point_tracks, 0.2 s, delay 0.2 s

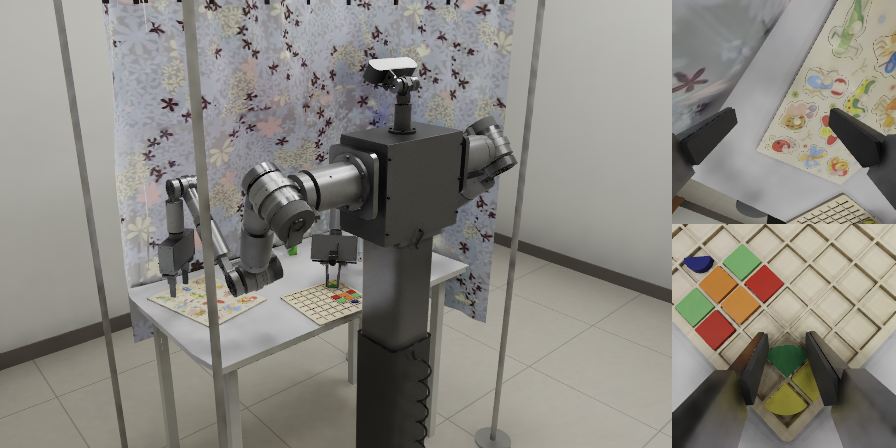R -11 194 1925, -6 99 -14, -99 -5 12, 28. L -460 183 1738, -3 94 35, 16 -34 93, 80. Camera 868, 0 -94 -34
0: (335.0, 246.8, 1.942)
1: (339.9, 283.9, 1.922)
2: (325.3, 283.0, 1.928)
10: (177.1, 248.7, 1.696)
11: (186.3, 279.1, 1.784)
12: (172.4, 294.0, 1.691)

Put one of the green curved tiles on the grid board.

0: (335.1, 246.9, 1.942)
1: (342.1, 284.1, 1.921)
2: (323.4, 282.9, 1.929)
